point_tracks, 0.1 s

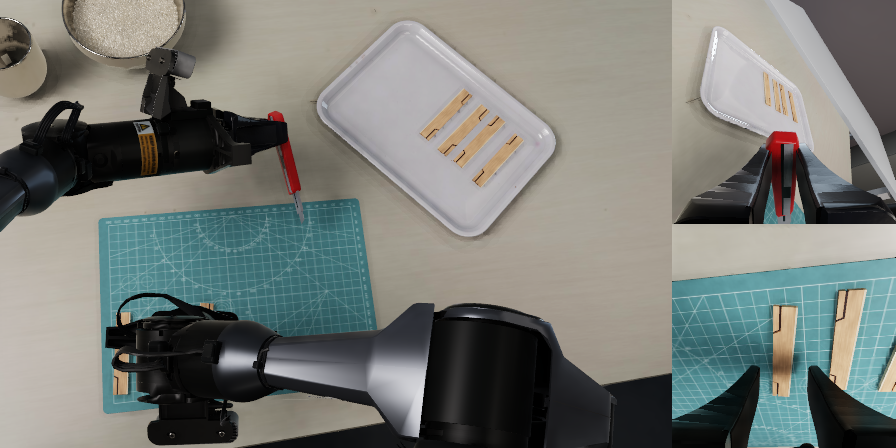R -145 121 816, -7 11 99, -100 -5 -7, 33. L -71 -99 817, 88 -15 46, 48 24 -84, 16. Camera 850, 10 -33 -94
0: (186.9, 342.6, 0.697)
1: (225.5, 338.3, 0.818)
2: (175.0, 336.3, 0.814)
10: (159.4, 142.3, 0.763)
11: (277.0, 133.4, 0.802)
12: (263.1, 128.6, 0.833)

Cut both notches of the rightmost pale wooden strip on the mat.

0: (189.4, 344.2, 0.710)
1: (228.0, 340.0, 0.830)
2: (177.3, 337.2, 0.827)
10: (159.4, 142.5, 0.763)
11: (273.8, 132.4, 0.809)
12: (266.2, 129.8, 0.826)
